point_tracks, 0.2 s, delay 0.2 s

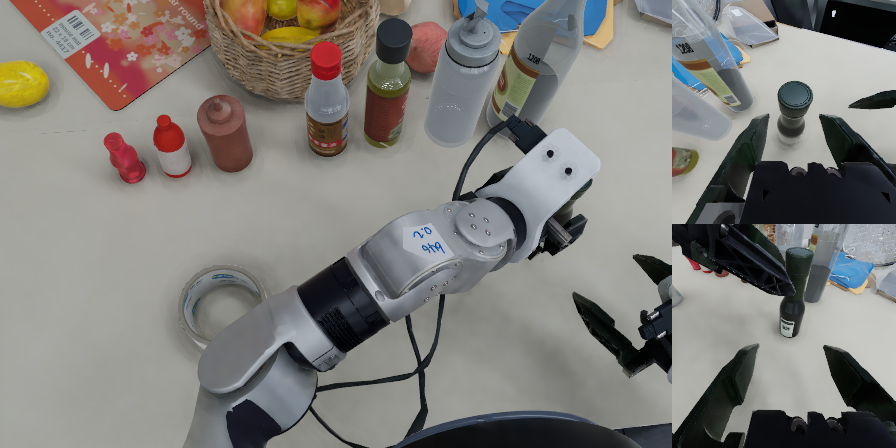R 260 56 610, -45 -56 70, 87 -46 19, 69. L 209 -26 607, 67 -26 70, 61 73 -31, 54. Camera 668, 0 -38 -93
0: (719.4, 375.5, 0.527)
1: (572.6, 305.9, 0.602)
2: (647.2, 261.2, 0.619)
10: (495.2, 230.4, 0.523)
11: (586.8, 225.3, 0.596)
12: (530.8, 168.9, 0.618)

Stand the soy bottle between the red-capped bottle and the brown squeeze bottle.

0: (719.3, 375.5, 0.527)
1: (572.2, 306.1, 0.602)
2: (647.5, 261.0, 0.619)
10: (503.1, 225.2, 0.534)
11: (590.5, 220.6, 0.608)
12: (536.2, 165.3, 0.630)
